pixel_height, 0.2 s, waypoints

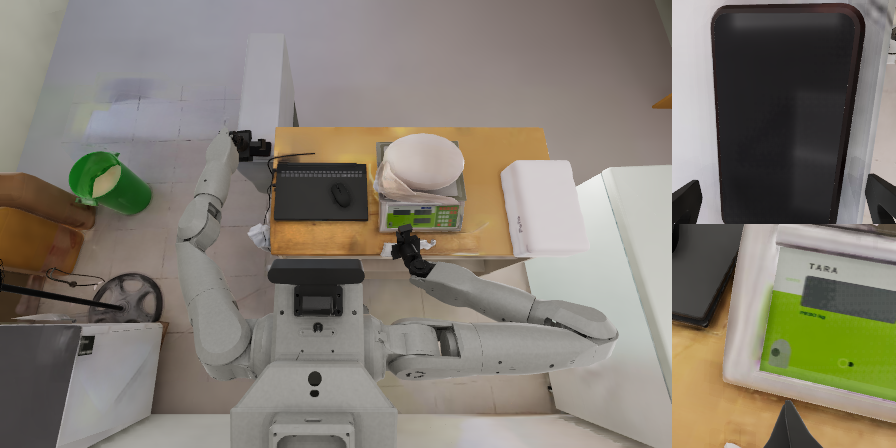R 231 1167 329, -20 60 78, 97 -1 25, 0. L -390 1313 778, 14 93 34, 2 34 -94, 89. Camera 1338, 0 95 30, 100 0 0

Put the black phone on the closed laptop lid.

R398235171 L253149010500503500501
